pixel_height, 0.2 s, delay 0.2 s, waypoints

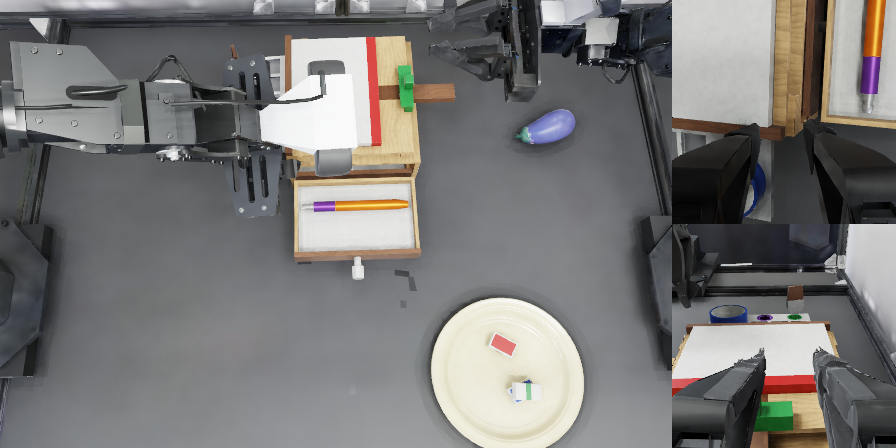R 107 504 377, -100 0 4, 4 1 100, 26. L -56 538 257, 34 89 31, 8 30 -95, 24. Camera 679, -1 95 30, 100 1 0

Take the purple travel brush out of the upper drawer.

R439034175499500500501 L319173133478496534499
